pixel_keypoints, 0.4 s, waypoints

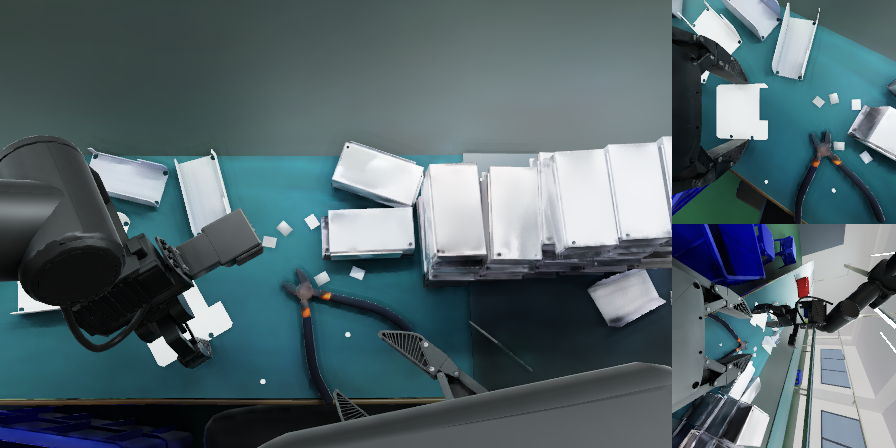R 29 138 706, -76 -53 39, 62 -76 18, 69. L -187 105 842, 1 23 97, 51 84 -20, 99. Camera 836, 0 -22 -97

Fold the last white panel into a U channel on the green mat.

R626817500500759499556650500 L320611497367688499325573496
